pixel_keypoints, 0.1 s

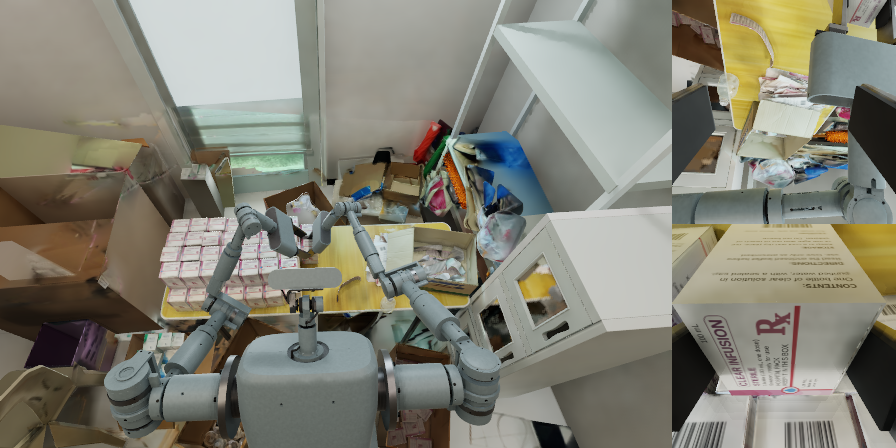R -115 102 1507, -42 51 75, 2 83 -56, 66. L -114 76 1236, 50 37 78, -23 -82 53, 82. Camera 1415, 1 -55 -83

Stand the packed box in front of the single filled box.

R484515501474523499474546504 L448514500466514500471550500
